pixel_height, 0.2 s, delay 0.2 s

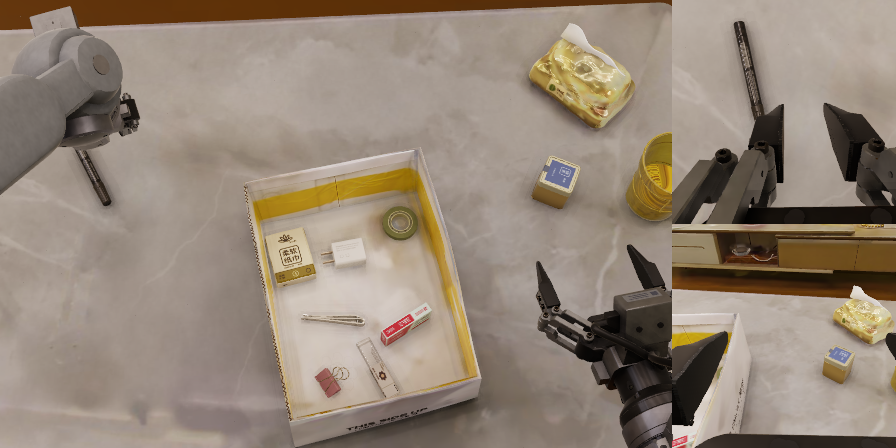R 258 813 322, -19 26 95, 98 2 19, 98. L -287 933 534, -11 93 34, 95 0 32, 29. Camera 1064, 0 92 40, 100 0 0

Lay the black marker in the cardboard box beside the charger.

L086138102499486499499
